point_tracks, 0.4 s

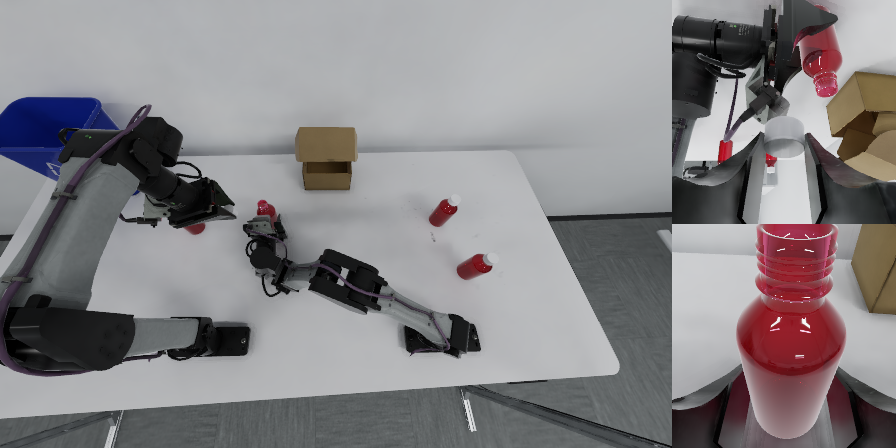R -215 -21 766, -9 -92 38, 100 -8 5, 57. L -258 -31 562, 16 34 93, -25 -90 37, 31. Camera 728, 3 -44 -90
0: (269.3, 253.2, 0.720)
1: (257.8, 218.4, 0.764)
2: (281.7, 216.5, 0.768)
10: (191.4, 186.4, 0.451)
11: (227.2, 201.8, 0.571)
12: (228.8, 220.4, 0.553)

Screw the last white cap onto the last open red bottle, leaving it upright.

0: (269.3, 253.1, 0.716)
1: (258.5, 218.1, 0.759)
2: (280.8, 216.2, 0.763)
10: (191.5, 186.5, 0.451)
11: (227.2, 202.5, 0.570)
12: (228.8, 219.6, 0.553)
